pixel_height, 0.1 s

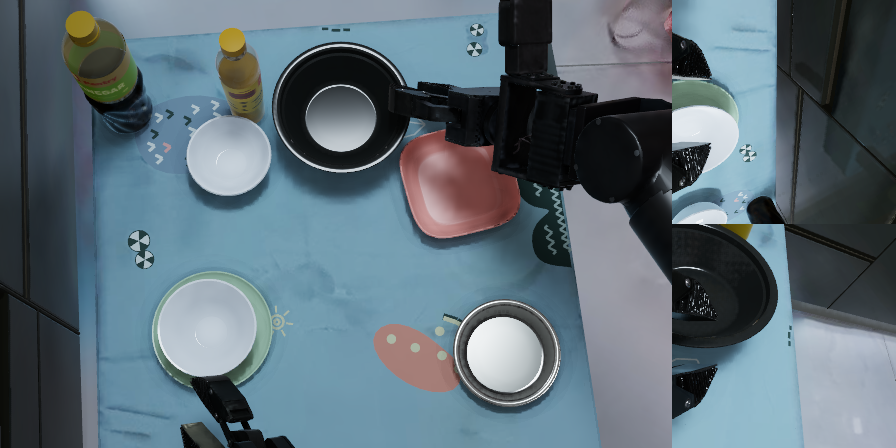R 84 1084 439, -53 70 47, 84 48 25, 8. L -142 1054 82, -52 62 58, 23 -55 80, 19. Camera 1158, 0 97 25, 100 0 0

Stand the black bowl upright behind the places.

R408097062499500500492 L198406104500500500501
